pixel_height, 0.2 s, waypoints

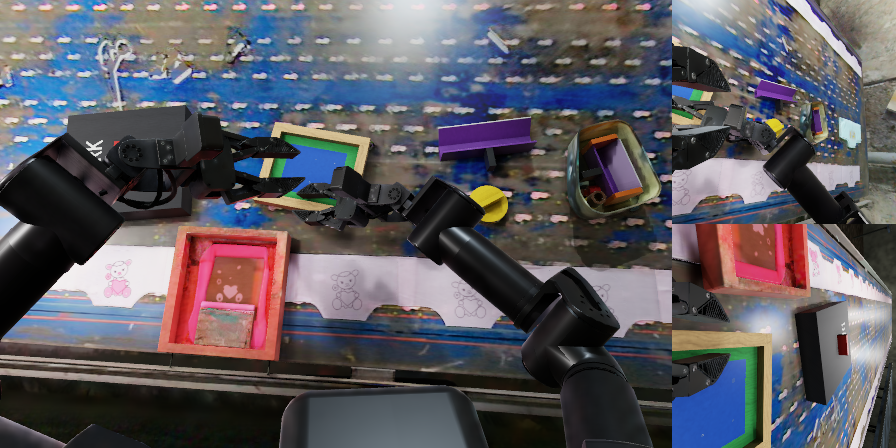R -151 965 337, -85 50 19, 22 -1 98, 34. L -124 696 304, 76 61 23, 17 15 -97, 38. Camera 1015, -8 95 29, 100 8 0

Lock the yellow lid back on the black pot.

R314199080498501500501 L293167319500500500501
